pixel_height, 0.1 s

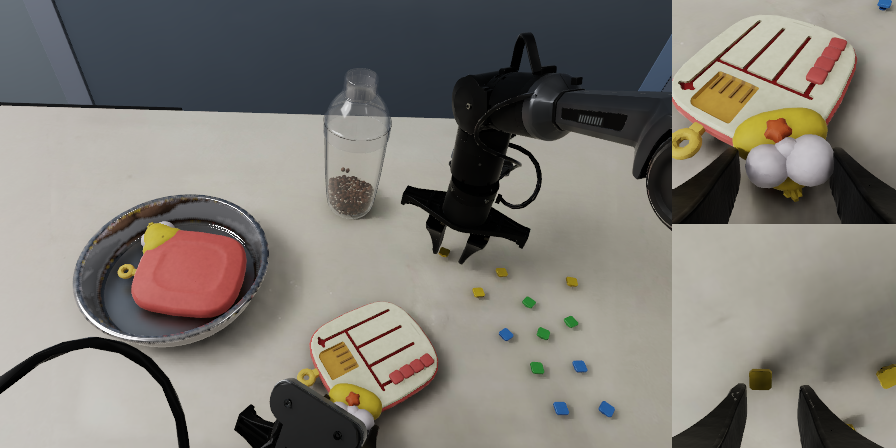R 184 486 409, 0 100 -1, 89 -1 -46, 28. L 31 485 170, 44 54 72, 85 0 -52, 53. Camera 509, 3 73 68, 100 -4 0

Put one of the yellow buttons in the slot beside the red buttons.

R448243031503498501499 L345423025500500500463
